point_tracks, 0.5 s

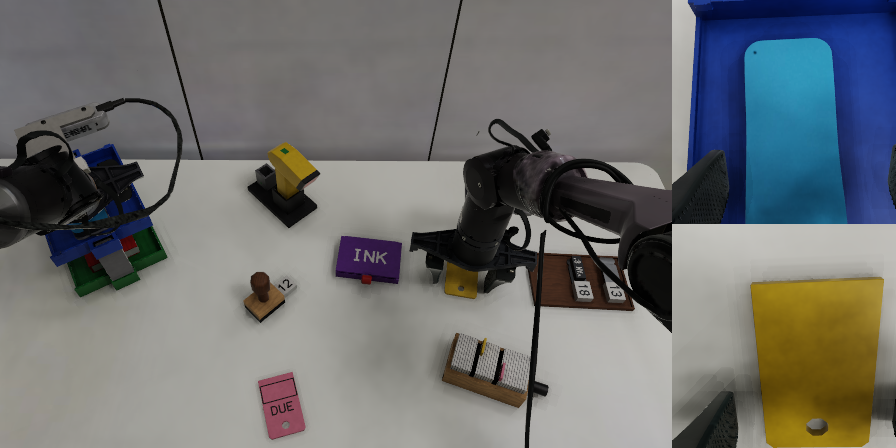R 182 77 780, 0 59 81, 98 16 -12, 65. L -338 -34 722, -32 1 95, 86 -42 30, 70. Camera 688, 0 -59 -80
0: (480.6, 229.0, 0.683)
1: (432.8, 272.5, 0.785)
2: (492.7, 282.8, 0.775)
10: (69.1, 192.4, 0.608)
11: (114.8, 184.8, 0.735)
12: (47.8, 212.2, 0.709)

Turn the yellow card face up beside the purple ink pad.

0: (480.2, 231.8, 0.687)
1: (442.0, 277.3, 0.786)
2: (483.9, 284.3, 0.779)
10: (69.1, 192.4, 0.608)
11: (115.0, 184.7, 0.735)
12: (47.4, 212.3, 0.709)
